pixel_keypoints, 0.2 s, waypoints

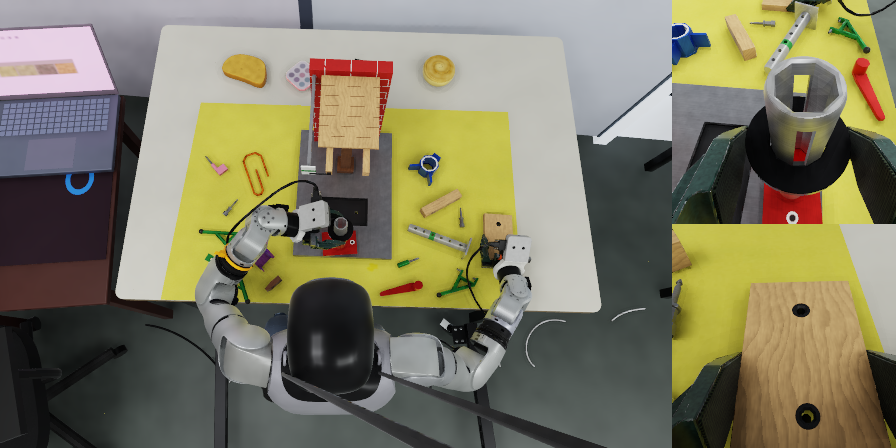R 385 36 1052, 6 -69 72, 100 7 -2, 66. L 7 11 931, 87 9 49, 7 96 -29, 54. Camera 1024, 1 -30 -96

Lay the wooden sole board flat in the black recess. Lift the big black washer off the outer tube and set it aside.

R673581499652522500671525501 L448491454504512462502488450
